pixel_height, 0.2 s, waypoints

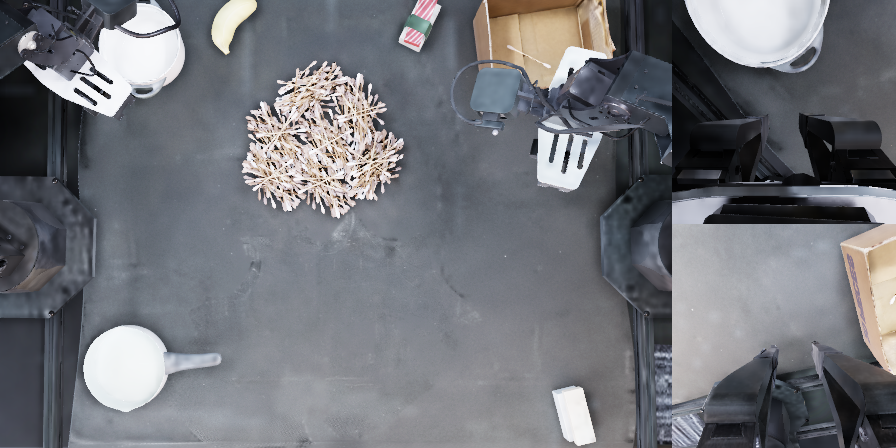R 254 714 139, 1 100 0, 25 0 97, 24. L -322 760 206, -1 100 -1, 82 0 -57, 25. Camera 858, -1 100 5, 100 1 0

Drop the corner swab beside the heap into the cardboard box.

R545144144500500500501 L101098099500499500501
